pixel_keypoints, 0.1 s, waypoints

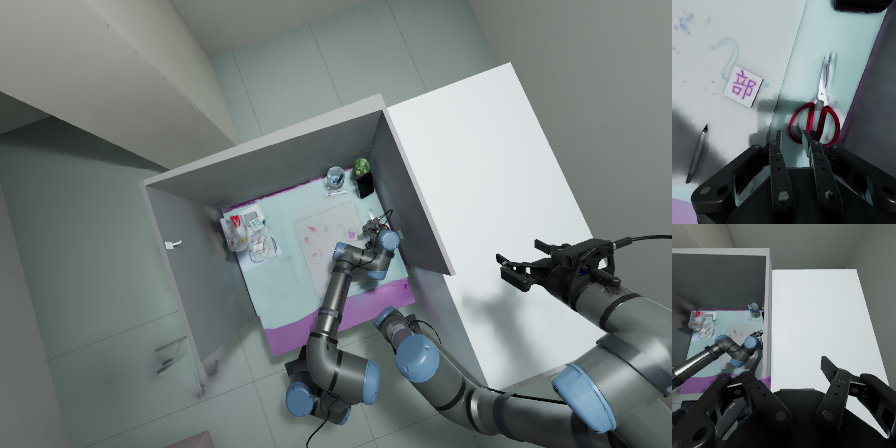R 411 59 599, -14 -37 92, 94 -35 1, 87. L 191 71 1283, -3 3 100, 81 -58 4, 34. Camera 1331, -1 -9 -100

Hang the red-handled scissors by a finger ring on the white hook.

L544522518541519516535525516
